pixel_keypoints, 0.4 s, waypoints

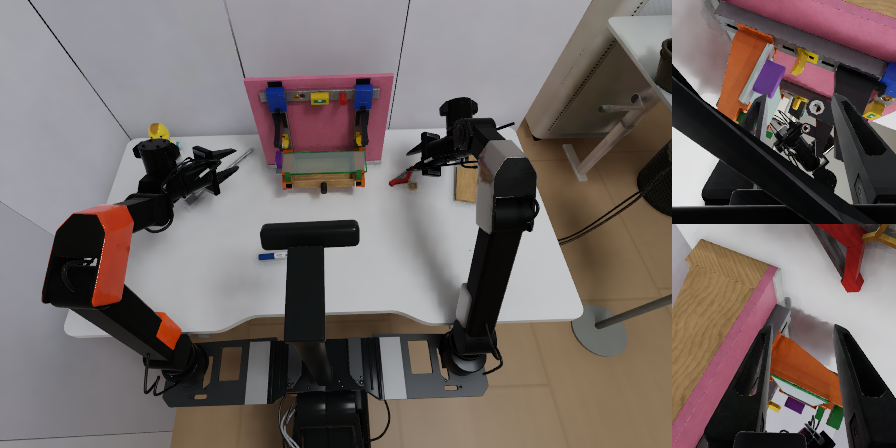R 196 -165 920, -50 7 87, 0 100 -8, 38. L -244 -152 825, 59 -47 66, 1 -81 -58, 41. Camera 806, -1 -49 -87

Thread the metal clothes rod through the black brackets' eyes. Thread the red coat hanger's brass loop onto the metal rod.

R622393528588417526589440507 L332433555367410599376439561
